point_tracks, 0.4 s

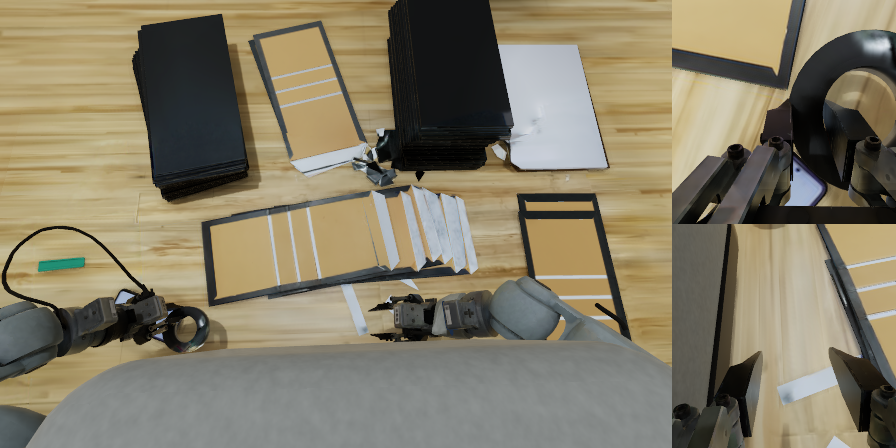R 77 203 751, -71 24 66, -4 -95 30, 46. L -337 193 792, 39 9 91, 39 88 -26, 20. Camera 946, 3 -30 -95
0: (424.3, 318.6, 0.672)
1: (374.4, 339.1, 0.741)
2: (372.3, 306.2, 0.761)
10: (131.0, 321.0, 0.683)
11: (183.7, 321.5, 0.787)
12: (178.5, 304.1, 0.797)

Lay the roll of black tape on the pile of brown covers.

0: (420.4, 318.2, 0.672)
1: (370.8, 338.4, 0.741)
2: (368.8, 305.9, 0.760)
10: (165.7, 312.7, 0.685)
11: (213.7, 311.3, 0.790)
12: (211.5, 302.4, 0.795)
